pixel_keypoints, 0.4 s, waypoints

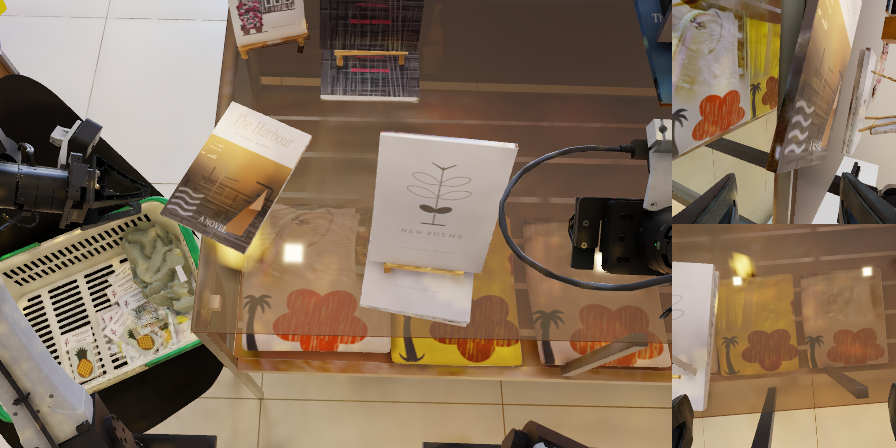R 294 4 621, 3 -11 99, 100 4 -2, 97. L -275 -34 830, 87 9 48, 48 -38 -79, 51. Camera 792, 1 -37 -93

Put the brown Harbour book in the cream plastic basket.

R848532500726503500845509500 L241453526341450523327484526
